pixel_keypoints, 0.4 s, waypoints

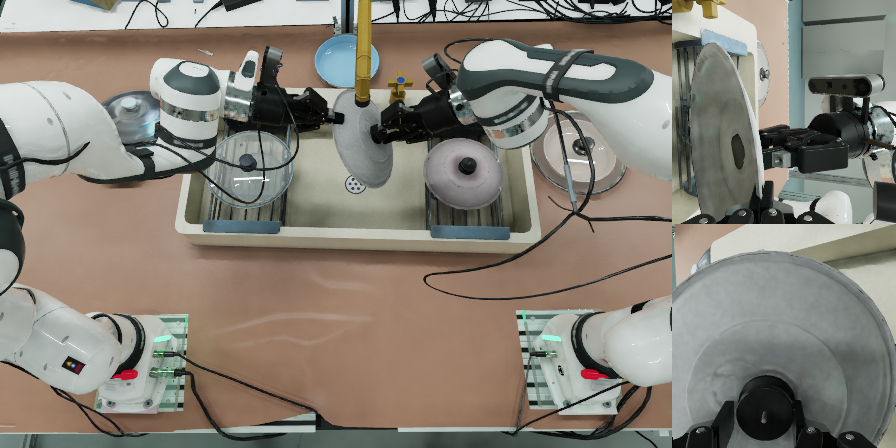R 99 -196 872, -76 19 62, 65 26 71, 45. L 4 -218 825, 96 13 25, 28 -30 -91, 4. Camera 1035, -2 -32 -95

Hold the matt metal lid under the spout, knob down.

R594339501533354492555379510 L444328500503342504500349497
